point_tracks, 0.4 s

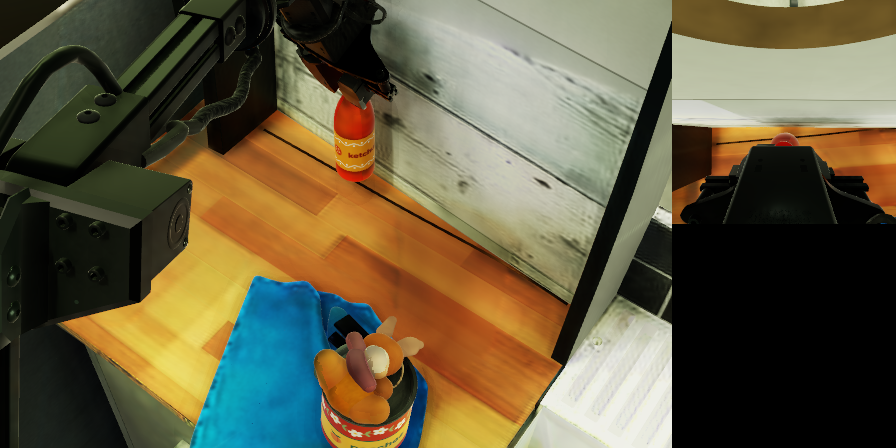R 10 -104 702, 28 31 91, 75 52 -40, 15. Camera 624, 0 -60 -80
0: (298.4, -6.5, 0.593)
1: (332.5, 69.0, 0.709)
2: (368.6, 91.2, 0.695)

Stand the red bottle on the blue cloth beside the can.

0: (285.4, 13.4, 0.577)
1: (328.8, 91.6, 0.691)
2: (350.0, 105.1, 0.683)
